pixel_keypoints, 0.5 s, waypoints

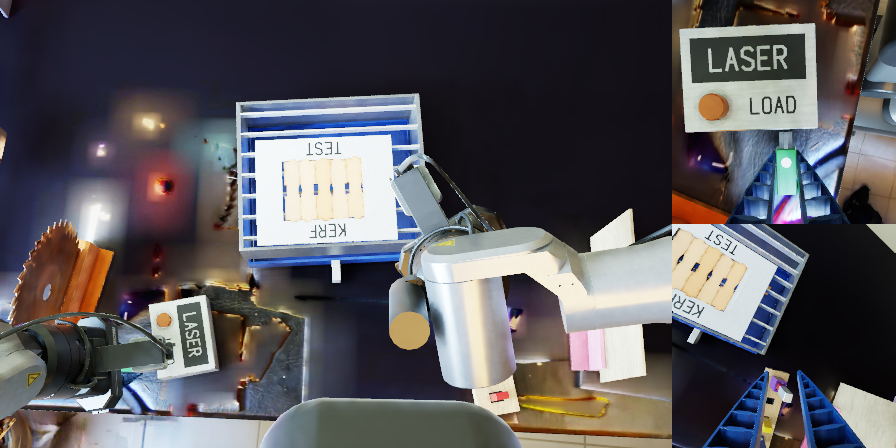R 137 11 955, 6 -23 97, 84 -51 -18, 28. L -283 198 1104, 35 17 92, 16 96 -24, 18. Camera 1142, 0 -25 -97

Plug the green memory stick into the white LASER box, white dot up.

R621555500593529501630496500 L247708501303720503301699499
